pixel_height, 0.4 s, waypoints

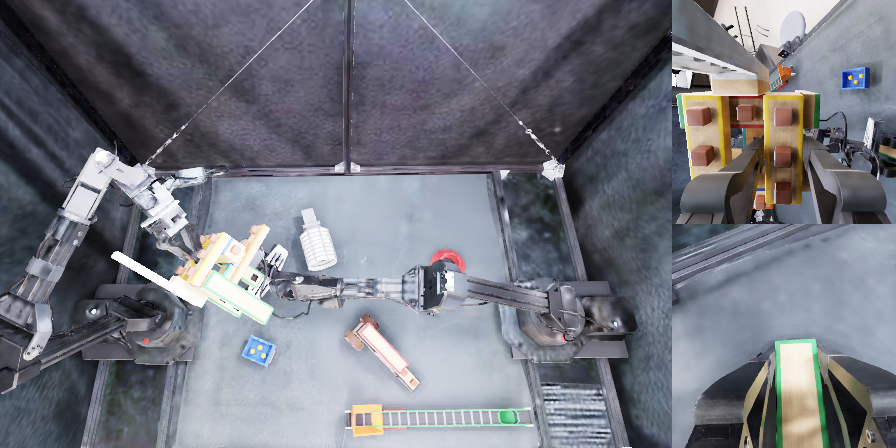R -261 1040 338, -75 51 43, 49 -1 87, 31. L -262 700 236, 57 61 -55, -58 78 25, 31. Camera 1056, -2 92 40, 100 2 0

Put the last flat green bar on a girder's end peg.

R282257133503504505469 L203259347499501497469
